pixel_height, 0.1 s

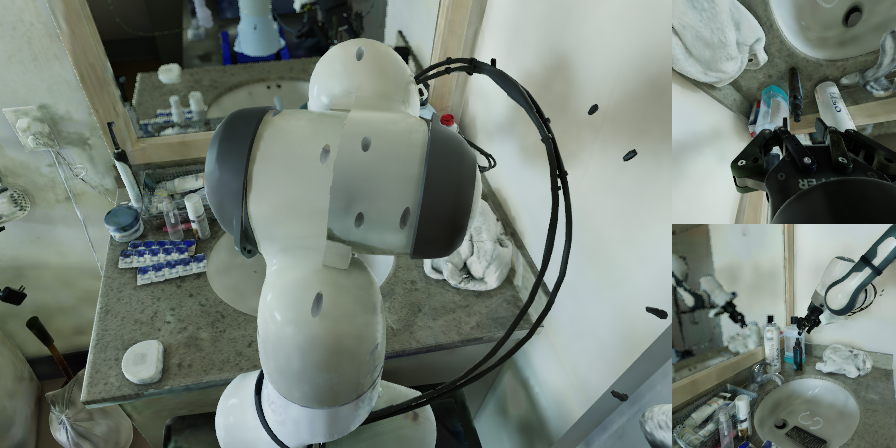R 99 660 839, 13 82 56, -98 0 22, 51. Camera 867, 0 74 67, 100 0 0

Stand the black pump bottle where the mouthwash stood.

R383141205500499500501
